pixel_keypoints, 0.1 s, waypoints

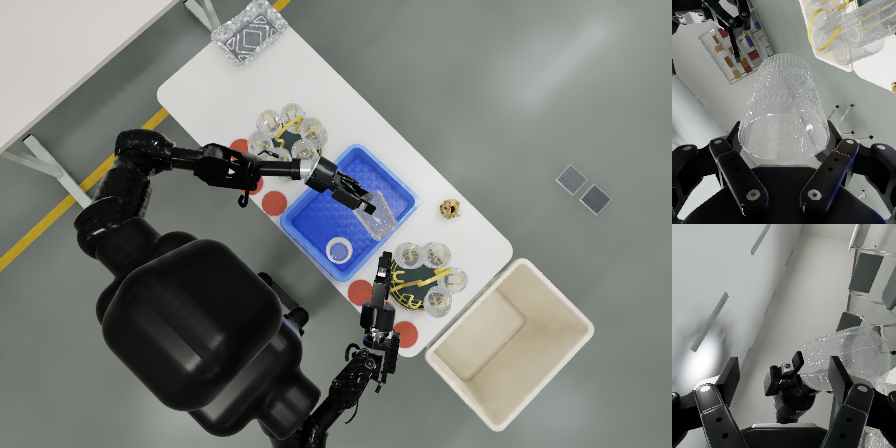R 110 70 962, 12 -99 -11, 19 -8 98, 77. L 84 -45 1021, 85 49 18, 2 -39 92, 80. Camera 1388, 0 -13 -99

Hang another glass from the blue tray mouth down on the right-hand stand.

R543626500548553496551542503 L491436484538469456537477466
